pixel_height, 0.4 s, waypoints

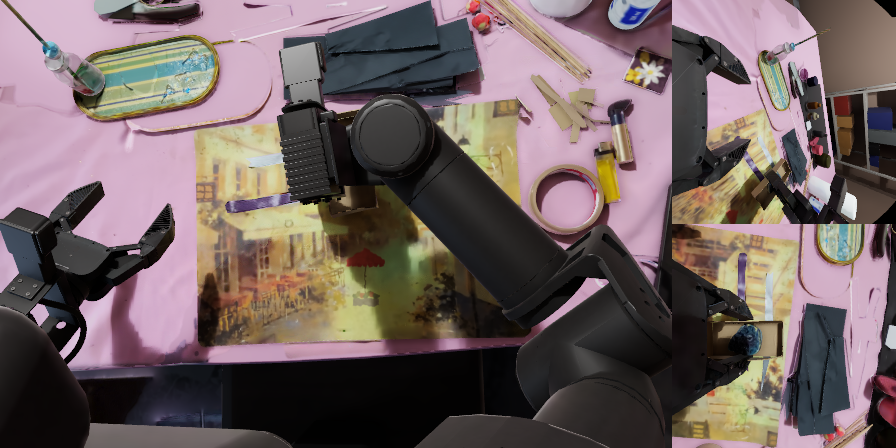R -123 810 173, -2 99 15, 99 0 15, 68. L -389 722 127, 23 62 75, 95 2 -31, 100. Camera 847, -17 98 11, 99 17 0

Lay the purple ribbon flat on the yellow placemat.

R403170034500506500489 L171193109490524512483
